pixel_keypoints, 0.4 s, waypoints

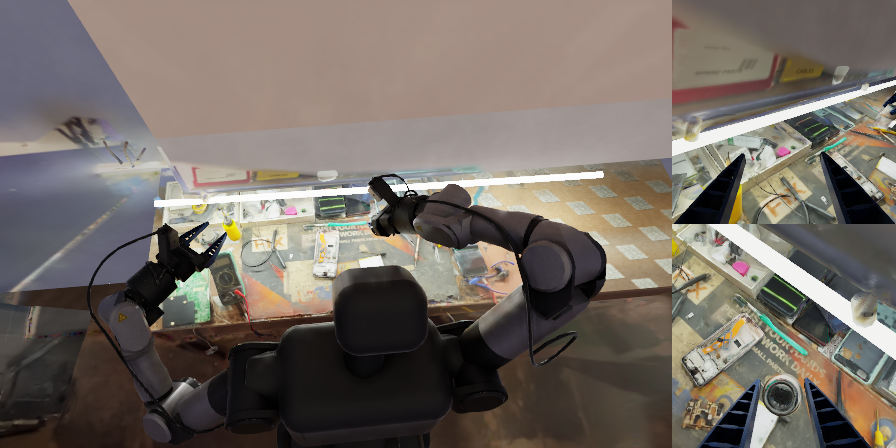R 106 -13 1112, -42 2 91, 69 -64 33, 38. L -305 19 1037, 58 -66 47, 81 41 -42, 61. Camera 1145, -2 -46 -89

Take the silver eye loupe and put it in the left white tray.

R541471459517474472522468459 L343562500389520501369502498
